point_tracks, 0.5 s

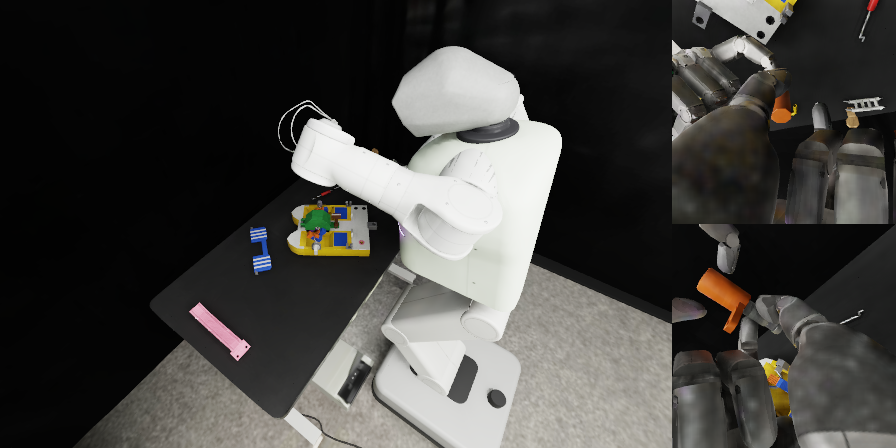R 59 -194 1147, -65 -67 37, 76 -57 30, 8, tips -40 -87 192, -40 -102 193, -24 -79 96, -4 -83 91, 16 -88 80. L 23 -221 1120, -2 57 82, 15 -81 57, 34, tips -46 73 198, -45 115 197, -25 76 100, -5 79 94, 14 83 85. Camera 935, 0 -67 -74
0: (373.5, 192.8, 1.103)
1: (348.9, 174.9, 1.143)
2: (354.3, 171.0, 1.152)
3: (-0.040, -0.087, 0.192)
4: (-0.040, -0.102, 0.193)
5: (-0.024, -0.079, 0.096)
6: (-0.004, -0.083, 0.091)
7: (0.016, -0.088, 0.080)
10: (343.4, 138.4, 1.021)
11: (343.2, 159.4, 1.135)
12: (341.1, 169.6, 1.104)
13: (-0.046, 0.073, 0.198)
14: (-0.045, 0.115, 0.197)
15: (-0.025, 0.076, 0.100)
16: (-0.005, 0.079, 0.094)
17: (0.014, 0.083, 0.085)

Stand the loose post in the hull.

0: (373.8, 193.0, 1.104)
1: (349.9, 174.6, 1.146)
2: (353.9, 171.9, 1.152)
10: (343.5, 139.0, 1.024)
11: (343.4, 159.5, 1.139)
12: (341.2, 170.2, 1.107)
13: (-0.045, 0.073, 0.198)
14: (-0.044, 0.114, 0.197)
